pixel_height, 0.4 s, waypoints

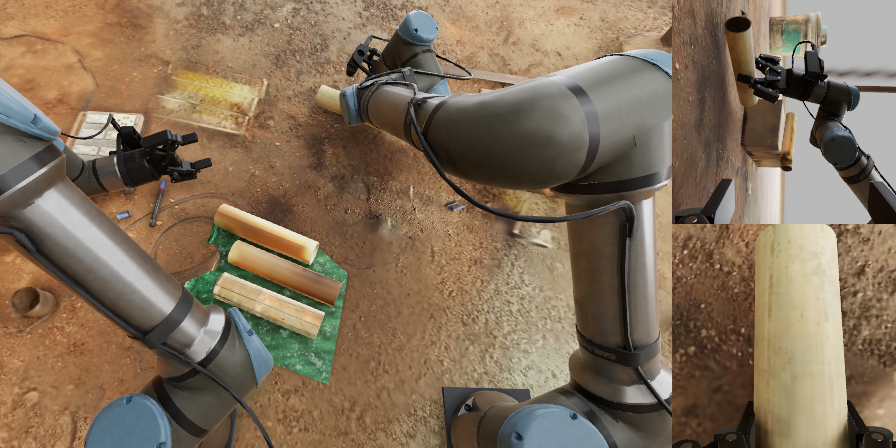R 51 772 697, -36 92 17, 43 0 90, 55. L -303 653 485, 95 0 32, 0 -100 0, 87. Camera 825, -1 91 42, 100 2 0

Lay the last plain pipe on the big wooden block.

R399097137501557501461 L205150172500500500500
